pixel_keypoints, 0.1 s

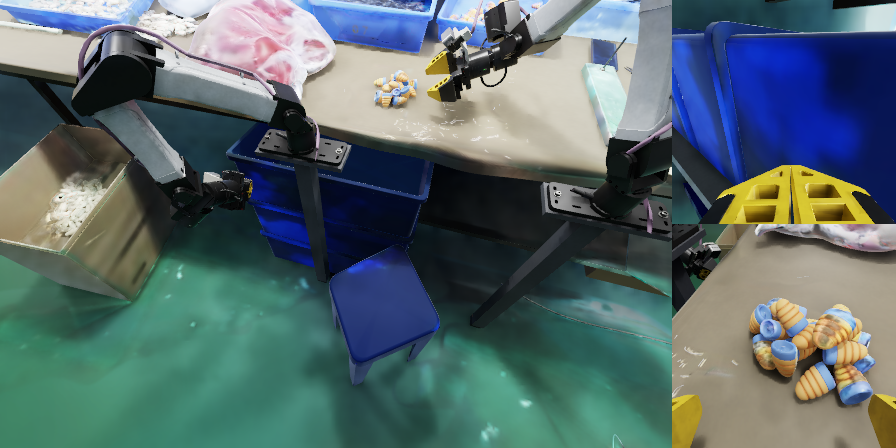R 243 -366 782, -89 16 42, 12 -82 56, 94. L -251 -104 875, 26 -21 94, 18 -95 -26, 0. Camera 501, -3 -57 -82

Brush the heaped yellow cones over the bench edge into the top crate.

R646264547599307546597271549
